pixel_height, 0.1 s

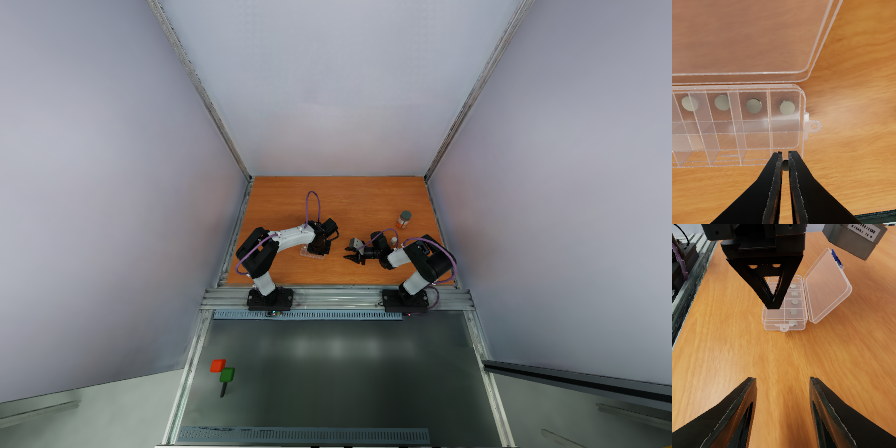R 51 907 364, -90 42 15, 17 2 98, 36. L -75 919 373, 4 100 4, 98 -4 -19, 5. Camera 967, 0 86 50, 100 0 0

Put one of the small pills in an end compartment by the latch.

R347253060500500500501 L322253041498500502496
